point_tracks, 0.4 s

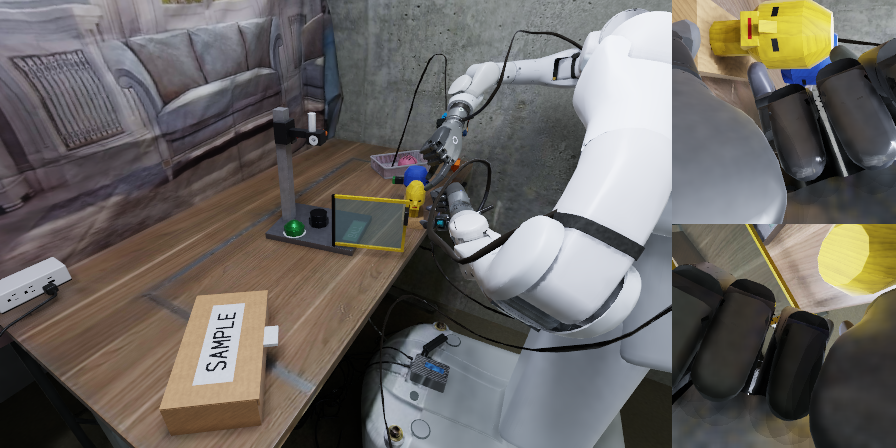R 255 -131 999, -61 64 48, 28 -39 88, 88, tips -56 -111 235, -56 -219 235, -13 -141 136, 7 -140 130, 21 -146 122. L 245 -26 943, -67 3 74, 47 -77 45, 37, tips -62 147 220, -61 194 220, -25 149 130, -6 151 126, 10 156 118. Camera 546, 0 -86 -51
0: (456.4, 147.7, 0.942)
1: (423.2, 183.9, 0.951)
2: (425.4, 173.7, 1.046)
3: (-0.056, -0.111, 0.235)
4: (-0.056, -0.219, 0.235)
5: (-0.013, -0.141, 0.136)
6: (0.007, -0.140, 0.130)
7: (0.021, -0.146, 0.122)
10: (467.7, 212.3, 0.854)
11: (429.4, 206.7, 0.956)
12: (422.1, 222.5, 0.931)
13: (-0.062, 0.147, 0.220)
14: (-0.061, 0.194, 0.220)
15: (-0.025, 0.149, 0.130)
16: (-0.006, 0.151, 0.126)
17: (0.010, 0.156, 0.118)

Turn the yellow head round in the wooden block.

0: (459.3, 147.4, 0.918)
1: (421.1, 181.9, 0.949)
2: (434.4, 173.8, 1.035)
4: (-0.055, -0.219, 0.235)
10: (467.7, 212.3, 0.854)
11: (429.6, 206.3, 0.957)
12: (421.9, 222.9, 0.930)
14: (-0.061, 0.193, 0.220)
